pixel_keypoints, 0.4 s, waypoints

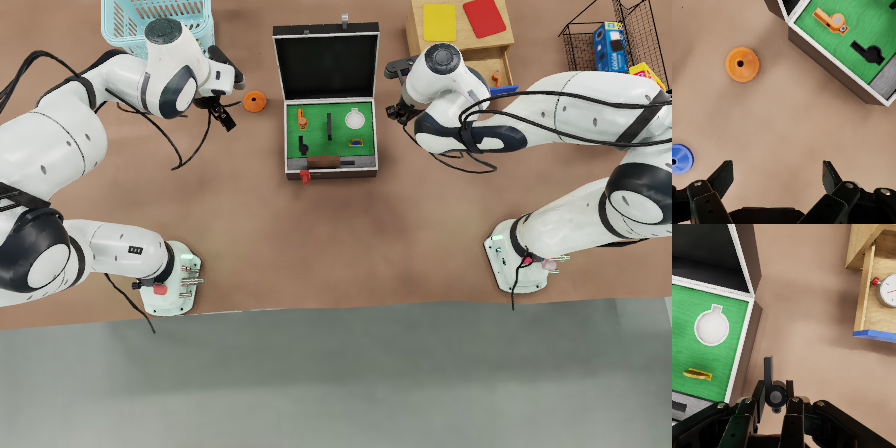R 193 -306 1130, -5 6 100, 96 -27 7, 23. L -315 -290 1083, 1 20 98, 66 74 -16, 89. Camera 1217, -1 -20 -98

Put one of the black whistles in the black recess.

R515340500509362501516360499 L370307500
